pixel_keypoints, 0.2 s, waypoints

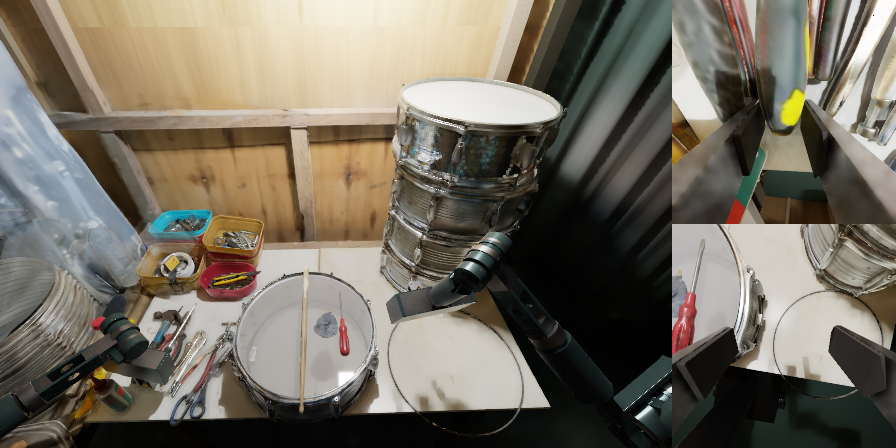R 176 209 679, -8 46 88, 97 -15 17, 78. L -499 416 772, -17 75 64, 97 23 0, 28. Base. Camera 834, 0 -78 -63

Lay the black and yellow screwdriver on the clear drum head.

R594615500554639499595627501 L302700485317732486310730486 B500500500
